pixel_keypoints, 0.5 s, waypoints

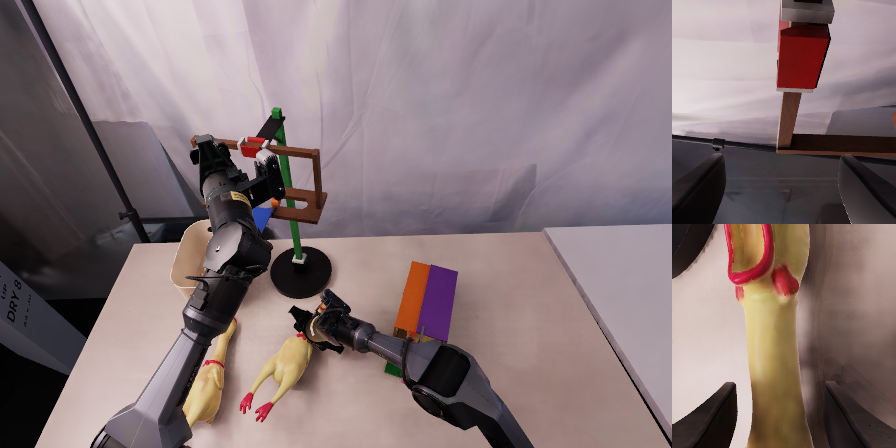R -69 284 930, -30 34 89, 76 65 1, 48. L -203 -106 594, -38 -64 67, 8 70 71, 68. Camera 894, -2 -70 -71

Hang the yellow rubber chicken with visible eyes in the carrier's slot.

R486654504465648503483669504 L353499455366485492324400468
